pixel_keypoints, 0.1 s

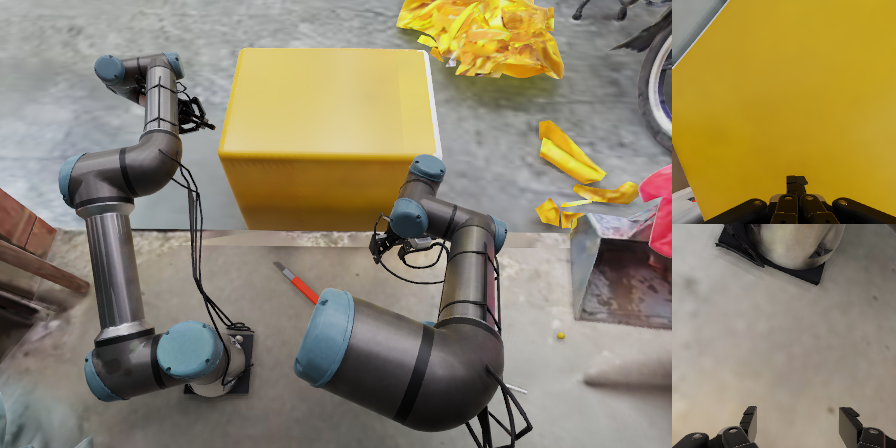R 141 91 1062, -19 68 70, -92 12 -36, 69. L -394 -306 1244, 90 43 13, 44 -89 -10, 1. Camera 1261, 1 -47 -88

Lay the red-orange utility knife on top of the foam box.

R555510495558548499526559496 L340329500376353500375358500
